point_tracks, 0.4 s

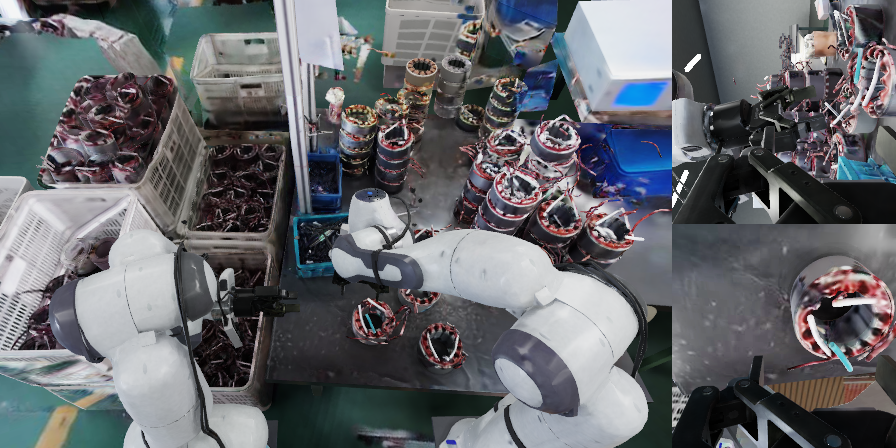R 65 196 1079, -4 76 65, 98 16 -13, 88. L -100 205 1043, 100 -2 0, 1 57 82, 80. Camera 1163, -1 -57 -82
0: (363.4, 265.7, 1.001)
1: (340.3, 292.5, 1.086)
2: (379.6, 299.8, 1.072)
10: (252.3, 302.8, 1.043)
11: (299.5, 309.4, 1.085)
12: (296.3, 293.9, 1.002)

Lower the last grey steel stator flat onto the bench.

0: (362.7, 264.7, 0.999)
1: (339.3, 291.3, 1.084)
2: (378.6, 298.6, 1.071)
10: (252.3, 302.8, 1.043)
11: (299.5, 309.5, 1.084)
12: (296.3, 294.0, 1.002)
